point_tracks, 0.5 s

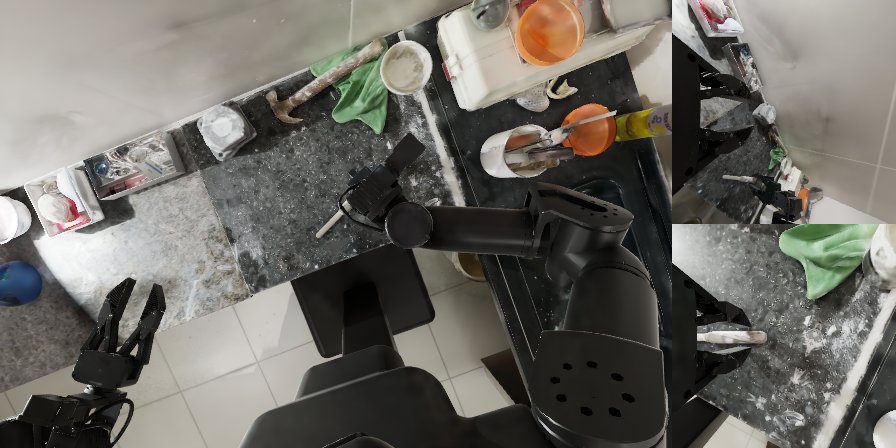R 72 -89 856, 2 -10 99, 72 69 5, 36. L -343 112 613, 20 -91 36, 98 21 -1, 43. Camera 880, -3 10 -99
0: (368.8, 187.9, 0.737)
1: (357.1, 180.2, 0.854)
2: (373.2, 196.0, 0.857)
10: (113.9, 358.4, 0.571)
11: (160.3, 291.2, 0.613)
12: (125.6, 283.5, 0.614)

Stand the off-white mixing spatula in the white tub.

0: (368.5, 188.0, 0.743)
1: (357.2, 180.6, 0.861)
2: (372.9, 196.0, 0.864)
10: (114.0, 358.4, 0.571)
11: (160.5, 291.1, 0.613)
12: (125.7, 283.5, 0.614)
